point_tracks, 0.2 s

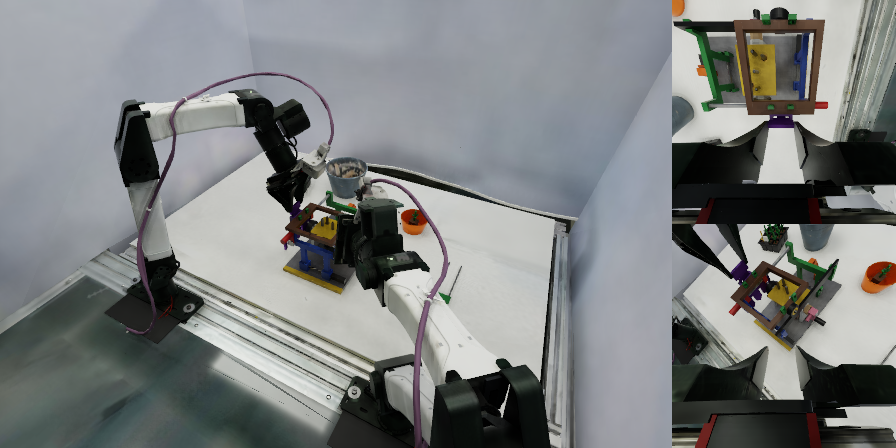R 26 52 757, -27 -23 94, 96 3 28, 44. L -101 -54 869, 45 82 36, -47 56 -68, 42. Camera 692, -1 -77 -63
0: (367.8, 266.9, 0.644)
1: (334.1, 247.9, 0.747)
2: (361.8, 248.2, 0.766)
10: (270.6, 159.9, 0.826)
11: (288.5, 208.8, 0.848)
12: (302.2, 196.0, 0.890)

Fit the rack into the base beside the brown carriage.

0: (367.6, 266.9, 0.644)
1: (333.8, 247.9, 0.747)
2: (361.9, 248.2, 0.766)
10: (271.8, 159.4, 0.823)
11: (294.5, 204.0, 0.860)
12: (298.9, 199.8, 0.873)
